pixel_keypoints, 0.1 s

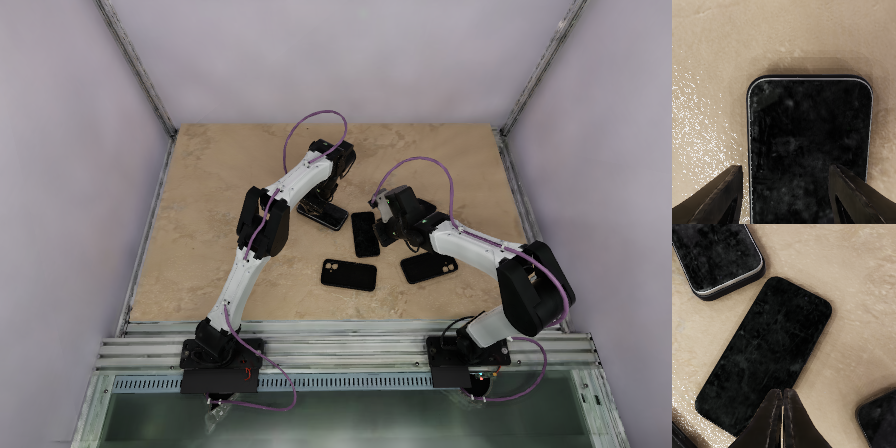R 120 5 1009, -33 -4 94, 83 -48 28, 0. L -66 -56 1092, -26 41 88, 48 -74 48, 43. Camera 970, 1 -49 -87

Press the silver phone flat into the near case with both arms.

R549501520525499515530494515 L479436496481468486478476506
